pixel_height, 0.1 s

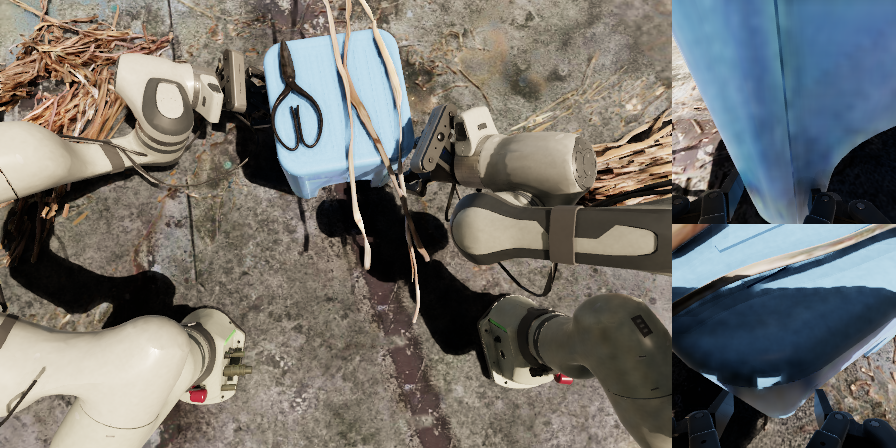R 158 703 187, -51 82 24, 43 0 90, 71. L -109 810 358, 83 56 8, 3 10 -99, 55. Camera 861, 3 100 7, 100 -3 0

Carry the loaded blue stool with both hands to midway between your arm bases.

R400157171500500501499 L284104059499501500491
